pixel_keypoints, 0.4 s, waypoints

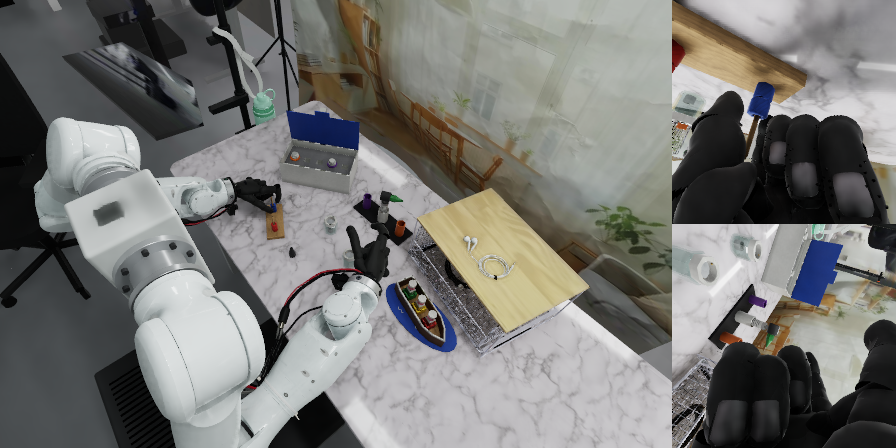R 59 24 901, -38 -84 38, -80 10 -59, 57, tips -15 -110 196, 7 -171 202, 11 -119 114, 15 -111 103, 21 -115 96. L -205 -61 1196, 59 67 45, 41 -73 55, 29, tips -29 137 201, -21 164 200, -11 118 119, -7 114 105, 2 117 92. Camera 964, 0 -60 -80

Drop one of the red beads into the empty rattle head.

R544579500536512502511517497t500500500i500500500r500500500 L410421452441453457432472452t501501500l500500500
